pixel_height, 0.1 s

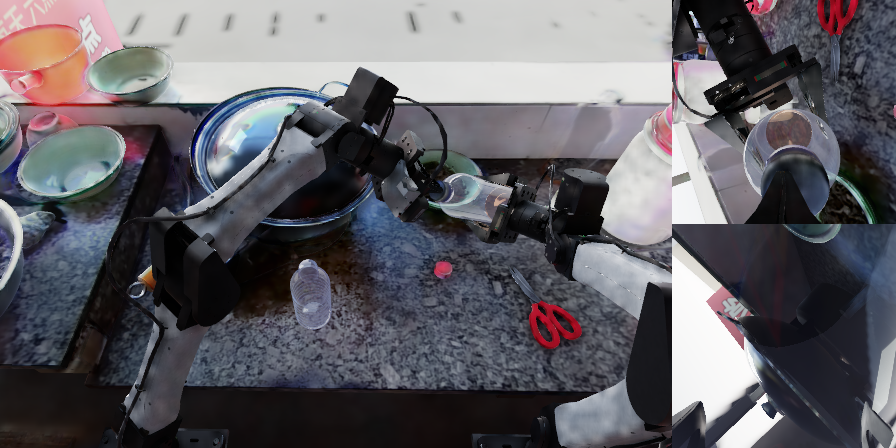R 248 605 515, -65 30 69, -31 73 -61, 77. L 155 518 469, 84 54 -4, -54 81 -22, 0. Camera 791, -1 80 61, 100 1 0

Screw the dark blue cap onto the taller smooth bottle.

R474198190502498501489 L432188270501499502540
